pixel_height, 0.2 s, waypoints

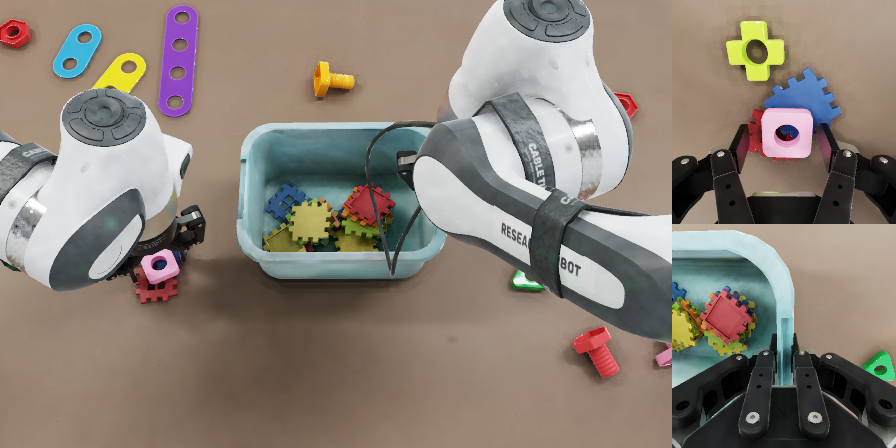R 130 756 350, -12 99 -1, 99 12 0, 14. L -232 831 281, -10 99 -6, 88 12 45, 64. Camera 856, 1 93 38, 100 -1 0

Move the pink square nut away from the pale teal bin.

R435194100500500500486 L158263027500500500501
